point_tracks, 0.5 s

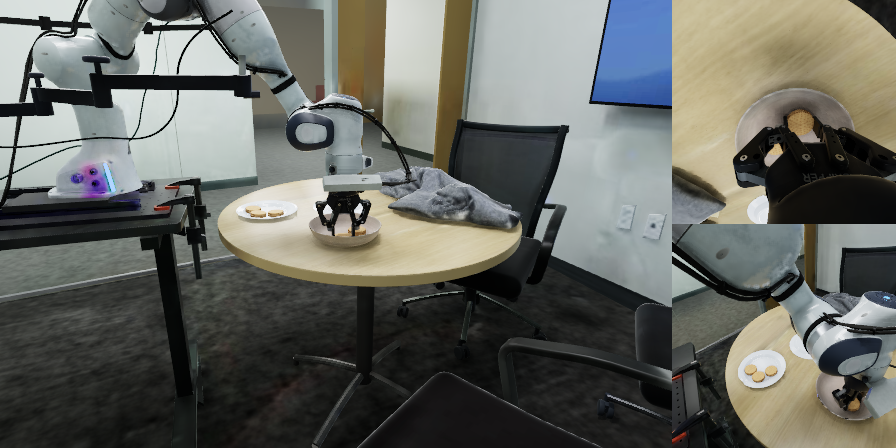R 18 31 1086, 0 94 34, -99 4 -11, 47. Camera 415, 0 -94 -34
0: (343.5, 190.7, 1.045)
1: (356.0, 235.4, 1.090)
2: (330.3, 236.5, 1.082)

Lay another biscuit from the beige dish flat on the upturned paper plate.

0: (341.2, 183.4, 1.040)
1: (346.2, 229.1, 1.082)
2: (336.0, 229.5, 1.079)
